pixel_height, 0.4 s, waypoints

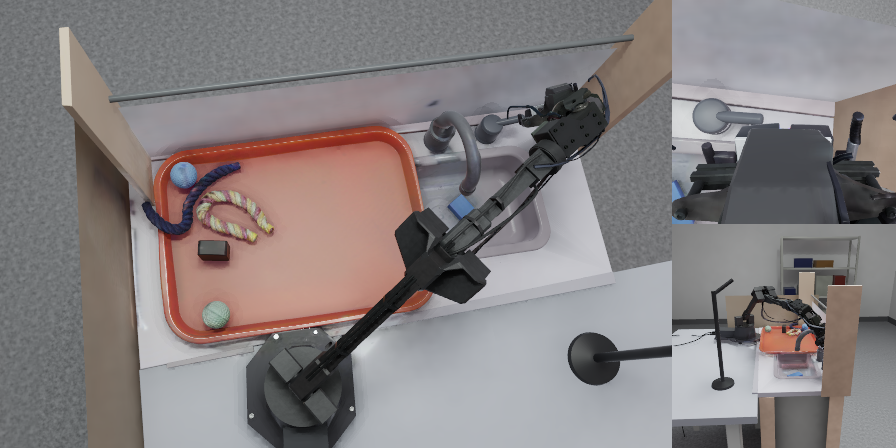R 362 783 399, 8 86 50, 95 -23 23, 0. Camera 947, 5 96 27, 100 -5 0

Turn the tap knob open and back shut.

R531097136504508496500
